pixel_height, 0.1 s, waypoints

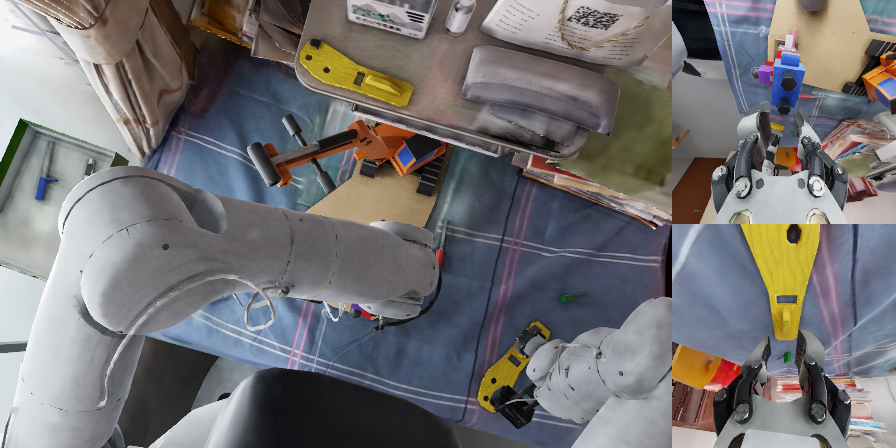R 362 1148 -39, 12 98 14, -74 0 67, 34. L 68 959 62, -1 100 0, 16 0 99, 29. Camera 1192, 0 99 16, 100 0 0

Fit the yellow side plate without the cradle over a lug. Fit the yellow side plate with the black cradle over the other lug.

R536347044500500500501 L381284242501434500499
